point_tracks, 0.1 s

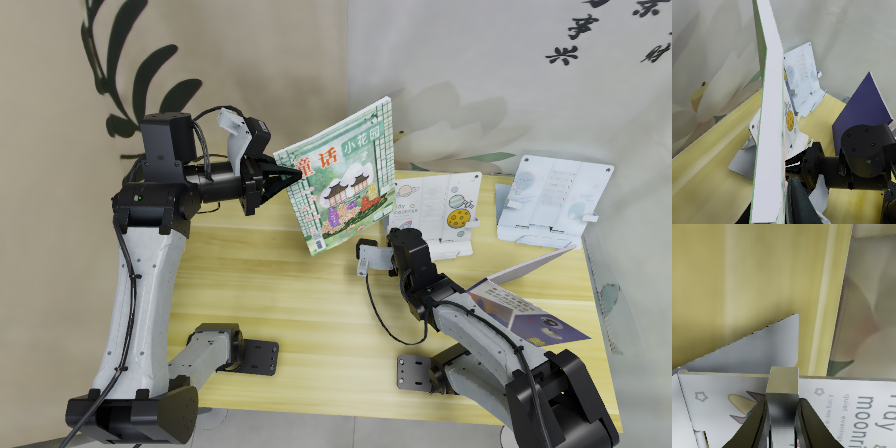R 135 25 852, -9 -47 88, -6 -88 -48, 15. L -70 -81 594, 90 -17 41, 41 67 -62, 8. Camera 863, 2 -39 -92
0: (408.7, 264.6, 0.747)
1: (394.8, 241.5, 0.861)
2: (395.1, 228.4, 0.844)
10: (215.2, 182.5, 0.545)
11: (295.4, 178.4, 0.585)
12: (289.6, 168.1, 0.602)

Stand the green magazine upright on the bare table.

0: (414.9, 250.1, 0.755)
1: (404.0, 225.2, 0.865)
2: (404.9, 217.6, 0.855)
10: (210.7, 198.5, 0.550)
11: (286.5, 186.2, 0.603)
12: (281.2, 178.5, 0.613)
